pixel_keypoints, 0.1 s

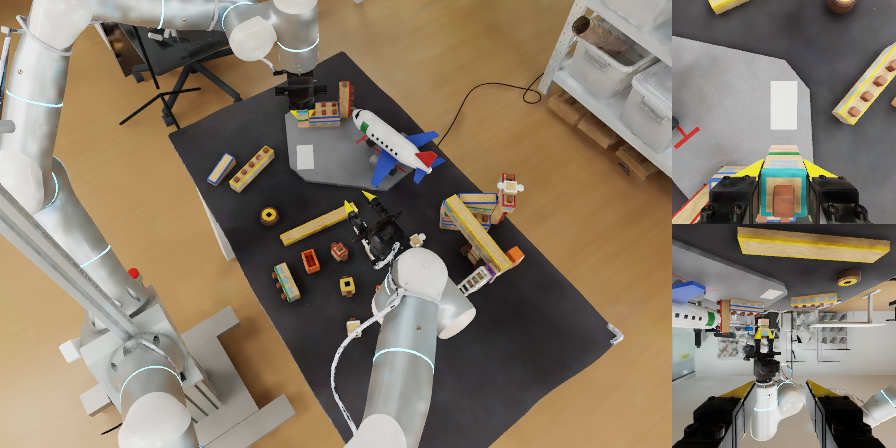R 48 -57 1263, -56 -72 41, -83 49 -28, 45. L -94 -315 1486, -1 50 87, -100 4 -3, 31. Camera 1260, 0 -50 -87

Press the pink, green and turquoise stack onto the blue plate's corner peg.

R550519500532454501508475499 L464256521462304519469303519
